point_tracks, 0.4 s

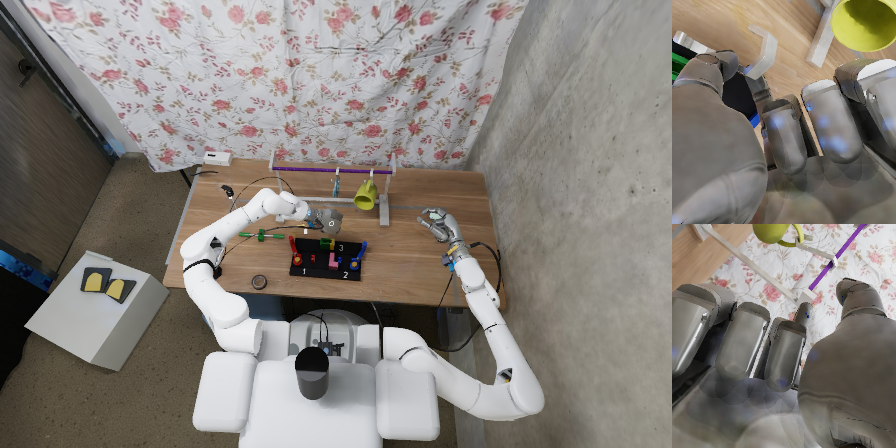R 303 -27 1263, -84 -25 48, -53 53 -66, 28, tips -62 -142 236, -58 -178 236, -29 -143 139, -8 -144 135, 11 -149 126. L -28 4 1448, -1 -16 99, 100 9 2, 7, tips -59 158 217, -59 175 218, -33 154 124, -12 156 120, 8 162 113. Camera 1420, 0 -51 -86
0: (455.6, 224.8, 1.205)
1: (424.1, 212.9, 1.279)
2: (419.0, 219.9, 1.247)
3: (-0.062, -0.142, 0.236)
4: (-0.058, -0.178, 0.236)
5: (-0.029, -0.143, 0.139)
6: (-0.008, -0.144, 0.135)
7: (0.011, -0.149, 0.126)
10: (328.7, 230.4, 1.330)
11: (332.3, 225.3, 1.449)
12: (325.6, 224.8, 1.448)
13: (-0.059, 0.158, 0.217)
14: (-0.059, 0.175, 0.218)
15: (-0.033, 0.154, 0.124)
16: (-0.012, 0.156, 0.120)
17: (0.008, 0.162, 0.113)

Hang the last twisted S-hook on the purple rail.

0: (455.6, 224.8, 1.205)
1: (424.2, 212.8, 1.279)
2: (419.0, 220.0, 1.246)
6: (-0.008, -0.144, 0.134)
10: (316.4, 211.7, 1.297)
11: (321.0, 202.3, 1.410)
12: (315.9, 202.1, 1.410)
